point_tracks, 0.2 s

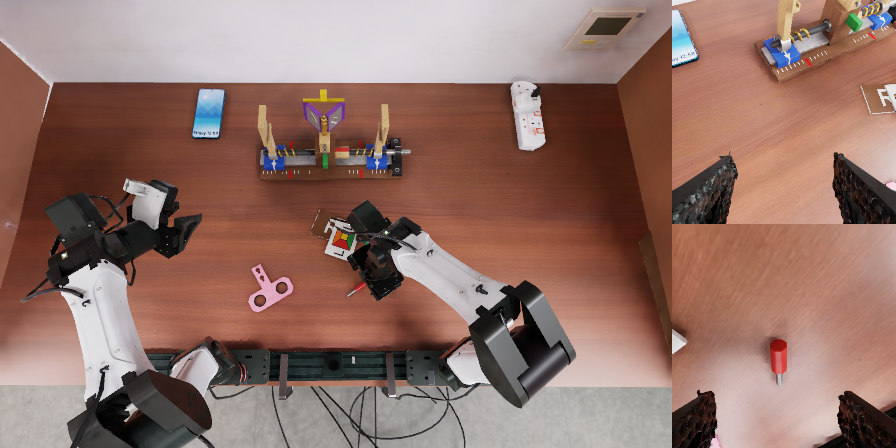R 69 124 845, -18 43 89, 57 78 -26, 60. L -294 -21 735, 43 -41 80, 87 44 -24, 51. Camera 903, 0 -31 -95
0: (382.4, 261.2, 0.739)
1: (356.6, 265.0, 0.855)
2: (377.6, 294.2, 0.834)
10: (132.2, 240.9, 0.639)
11: (199.5, 221.3, 0.727)
12: (171.6, 205.8, 0.744)

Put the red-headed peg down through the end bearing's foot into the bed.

0: (380.1, 263.8, 0.753)
1: (355.2, 267.0, 0.870)
2: (375.5, 295.6, 0.850)
10: (132.2, 240.8, 0.639)
11: (199.7, 221.4, 0.727)
12: (171.3, 205.5, 0.744)
